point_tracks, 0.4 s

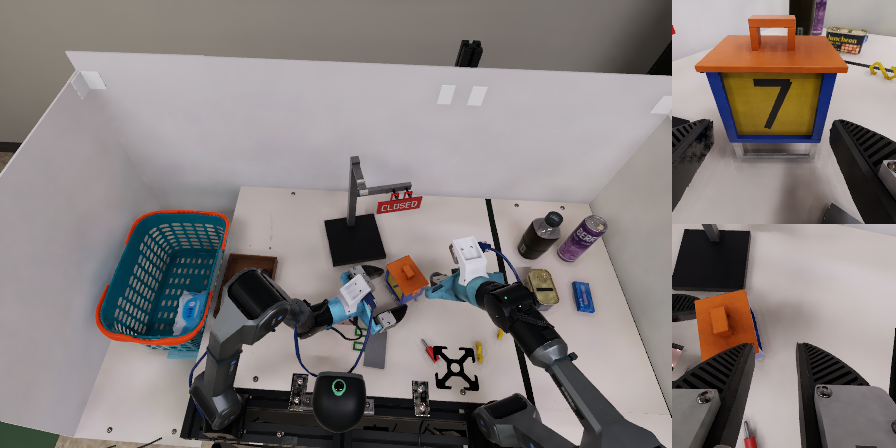R 250 117 876, -17 -7 98, 97 -18 15, 33. L 136 168 983, 86 -21 47, 45 74 -50, 96. Camera 952, 1 -57 -82
0: (474.8, 288.1, 0.758)
1: (436.2, 278.4, 0.872)
2: (458.2, 273.6, 0.880)
10: (350.0, 304.9, 0.927)
11: (402.4, 309.9, 0.954)
12: (378.3, 272.0, 1.012)

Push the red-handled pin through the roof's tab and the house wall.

0: (469.7, 317.4, 0.764)
1: (430.4, 311.9, 0.876)
2: (451.3, 304.1, 0.887)
10: (355.7, 303.4, 0.934)
11: (407.5, 308.3, 0.961)
12: (383.1, 270.7, 1.019)
